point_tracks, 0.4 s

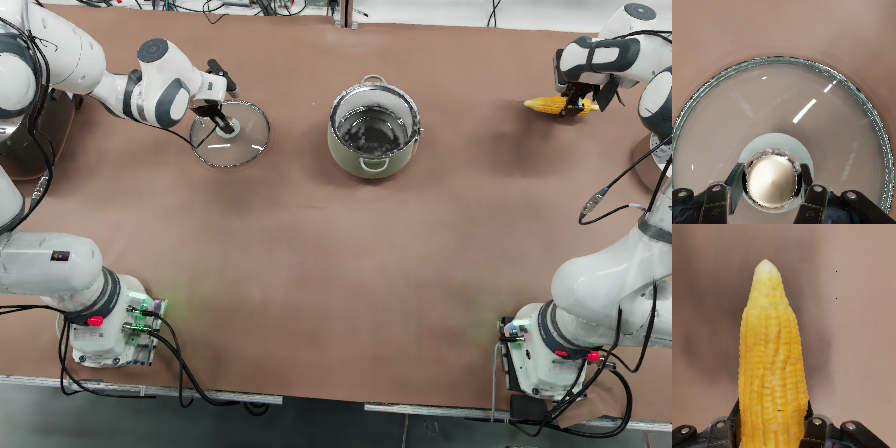R 678 -349 1256, 0 36 93, 9 -93 36, 44. L -320 -287 1212, 19 22 96, 60 74 -29, 47. Camera 1071, 1 -37 -93
0: (584.2, 80.6, 1.144)
1: (563.0, 116.7, 1.245)
2: (560.9, 99.1, 1.267)
10: (205.1, 104.4, 1.098)
11: (231.6, 132.7, 1.202)
12: (219.5, 117.0, 1.222)

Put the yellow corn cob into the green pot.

0: (586.0, 51.5, 1.026)
1: (559.8, 88.1, 1.133)
2: (559.3, 81.1, 1.142)
10: (205.2, 103.7, 1.096)
11: (228.0, 127.4, 1.207)
12: (223.2, 121.1, 1.214)
